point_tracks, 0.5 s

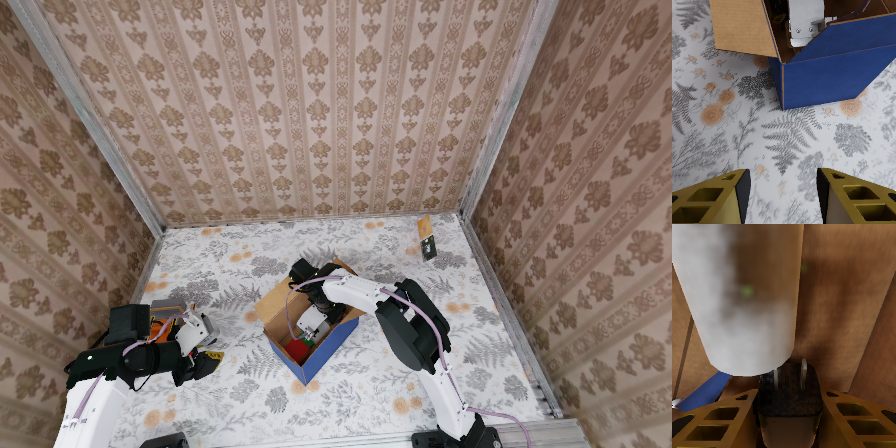R -19 252 931, 7 47 88, -76 -55 35, 30. L -272 278 707, 58 16 80, 58 60 -55, 40. Camera 896, -1 -67 -74
0: (325.4, 299.1, 0.825)
1: (335.8, 315.4, 0.922)
2: (323.1, 304.4, 0.940)
10: (158.6, 357.9, 0.611)
11: (219.0, 359.9, 0.690)
12: (209.0, 338.0, 0.723)

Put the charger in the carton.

0: (326.2, 299.2, 0.827)
1: (335.7, 315.4, 0.924)
2: (324.5, 305.7, 0.939)
10: (158.6, 357.9, 0.611)
11: (219.0, 359.8, 0.690)
12: (209.0, 337.9, 0.723)
